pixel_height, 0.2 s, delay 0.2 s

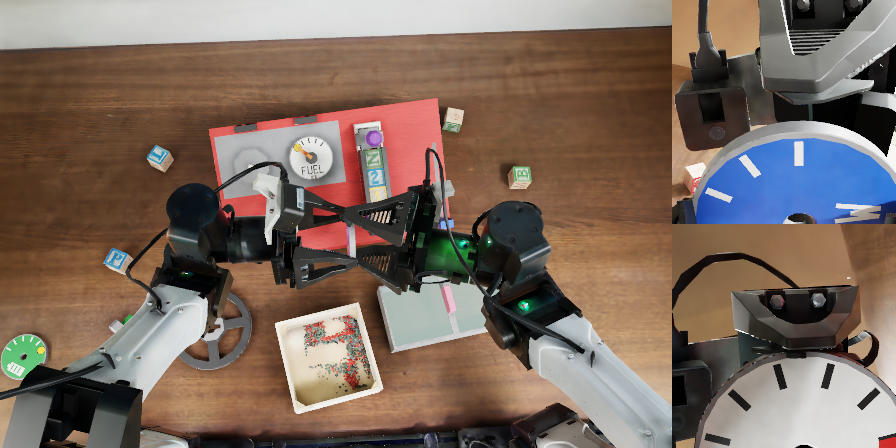R 28 646 228, -97 10 24, 3 96 -27, 87. L 18 653 230, 100 0 4, 4 -27 -96, 68. Camera 895, 1 93 36, 100 -1 0

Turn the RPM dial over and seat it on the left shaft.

R363240249499500500501 L346238242500500500460
